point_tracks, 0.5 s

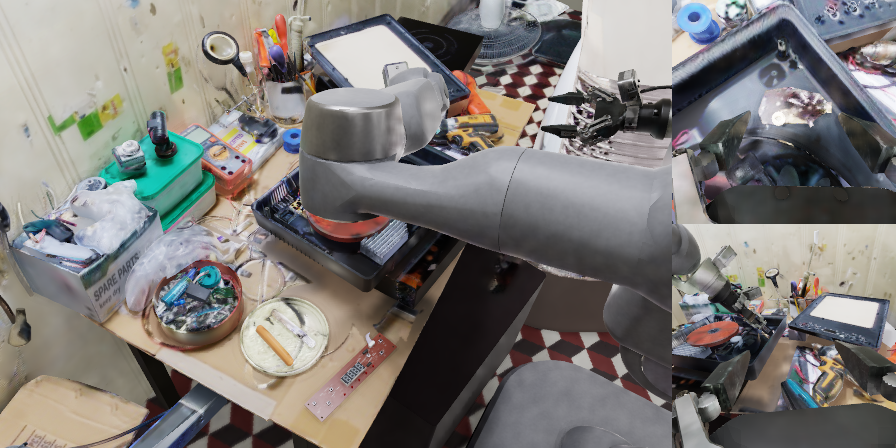R 386 -202 1002, -90 -13 41, 37 -72 59, 88. L 94 -147 1127, -10 14 99, 98 -18 12, 88. Camera 833, 0 -67 -74
0: (619.9, 117.0, 0.952)
1: (542.3, 131.7, 0.970)
2: (551.0, 96.5, 1.034)
10: (393.4, 135.0, 1.009)
11: (406.8, 148.1, 1.134)
12: (356.3, 156.8, 1.121)

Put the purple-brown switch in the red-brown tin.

0: (620.0, 116.8, 0.952)
1: (542.4, 131.7, 0.970)
2: (551.0, 96.4, 1.034)
10: (392.3, 137.9, 1.024)
11: (405.8, 150.5, 1.149)
12: (355.7, 159.2, 1.135)
